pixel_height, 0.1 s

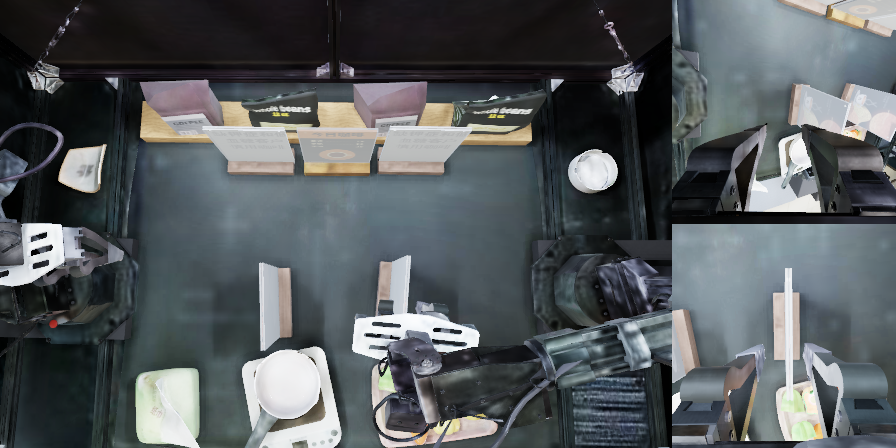R 99 637 -31, 3 96 28, 99 0 -11, 31. L -302 579 39, 42 90 10, 89 -43 13, 31. Camera 865, 0 99 14, 100 0 0

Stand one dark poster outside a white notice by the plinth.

R403306205500500500501 L104257286500500500501
